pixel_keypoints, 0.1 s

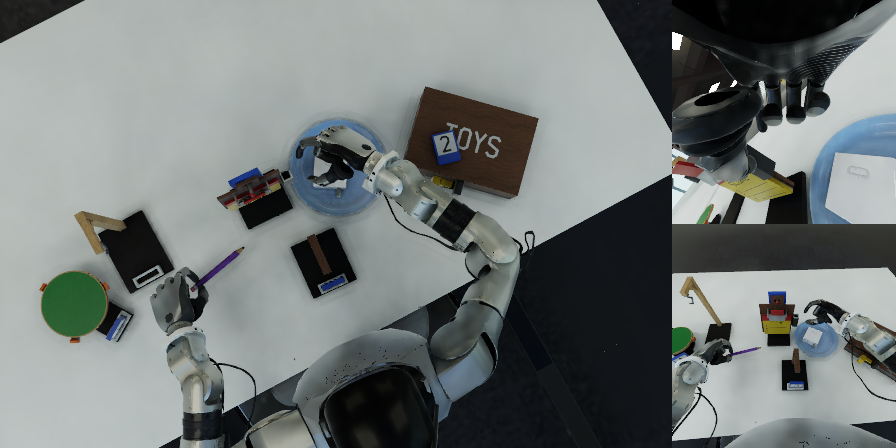R -47 -94 1221, -81 41 43, 44 90 -3, 34, tips -7 -68 137, -7 -115 135, 5 -76 88, 19 -80 86, 30 -85 75. L -239 103 1283, 39 -26 88, -63 -78 5, 9, tips 0 84 132, -2 106 131, 7 79 84, 22 81 85, 36 82 77. Camera 1339, 0 -7 -100

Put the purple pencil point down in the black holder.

R532361498465388499481435500t500500500i500500500m500500500l500500500 L322625496360581496366594497l500500500
